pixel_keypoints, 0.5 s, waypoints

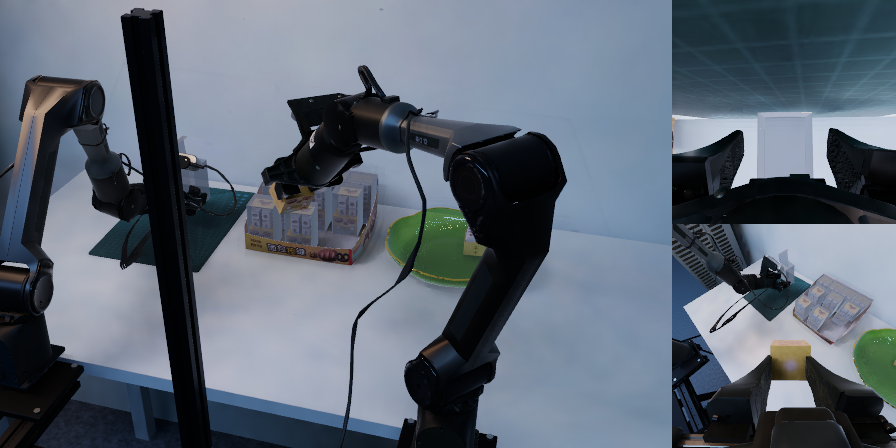R -58 -55 1162, -37 34 86, 87 -20 45, 39. L -295 -57 1582, 35 -7 93, -92 -21 33, 68. Camera 803, 0 -86 -52

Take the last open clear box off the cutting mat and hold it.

R490392500445448502475439498 L319459502337451500368461503
